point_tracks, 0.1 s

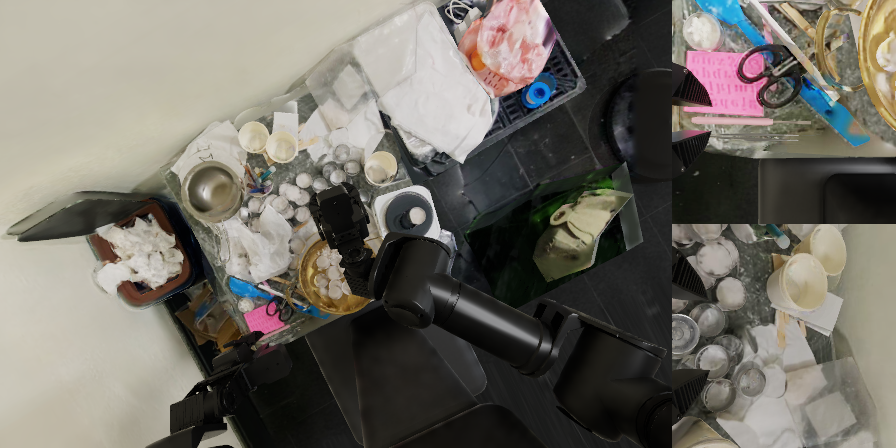R -12 -68 685, -24 -62 74, 93 -36 0, 57. L -174 272 712, 12 -5 99, 43 90 -1, 20. Camera 762, -1 0 -100
0: (344.8, 227.6, 0.595)
1: (314.3, 199.4, 0.685)
2: (346.8, 186.8, 0.685)
10: (237.2, 370.0, 0.593)
11: (263.6, 351.0, 0.712)
12: (256.1, 335.0, 0.712)

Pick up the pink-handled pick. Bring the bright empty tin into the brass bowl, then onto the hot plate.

0: (344.8, 228.4, 0.612)
1: (316.5, 200.1, 0.701)
2: (345.4, 188.8, 0.701)
10: (240.2, 367.2, 0.605)
11: (265.0, 347.6, 0.724)
12: (259.1, 334.7, 0.724)
